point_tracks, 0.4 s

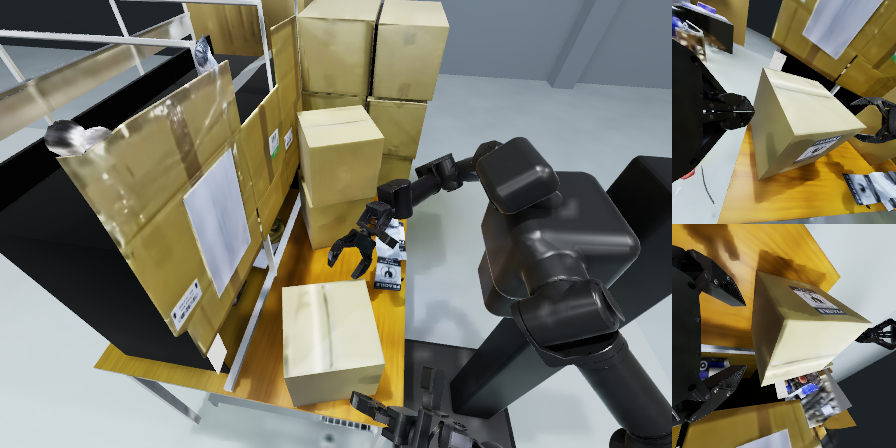R 9 170 992, -54 84 1, -71 -45 -54, 103. L 48 419 736, -66 3 75, 69 41 59, 0. Camera 1041, 1 -70 -72
0: (359.0, 245.3, 0.991)
1: (351.8, 283.0, 1.026)
2: (325.0, 269.5, 0.959)
10: (396.3, 421.3, 0.646)
11: (358.7, 398.9, 0.742)
12: (353.2, 398.4, 0.730)

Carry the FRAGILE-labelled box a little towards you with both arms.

0: (357.2, 246.5, 0.986)
1: (350.3, 284.1, 1.023)
2: (323.7, 271.7, 0.952)
10: (396.4, 422.4, 0.645)
11: (358.9, 399.6, 0.742)
12: (353.5, 398.8, 0.730)
